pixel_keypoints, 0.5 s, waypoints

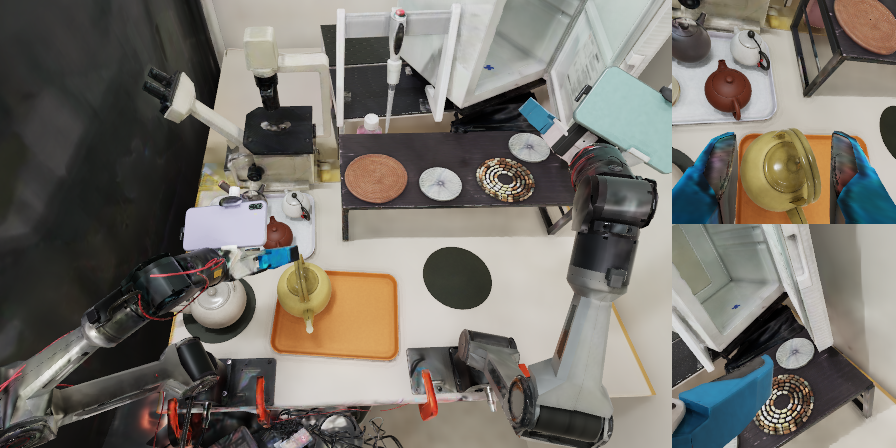R 386 -173 663, 34 -51 79, 85 53 -2, 110. L -125 60 781, 32 -12 94, 94 -7 -33, 74. Camera 905, -1 -54 -84

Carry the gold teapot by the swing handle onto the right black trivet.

R728389500687326500749382500 L432571505483560501440543503
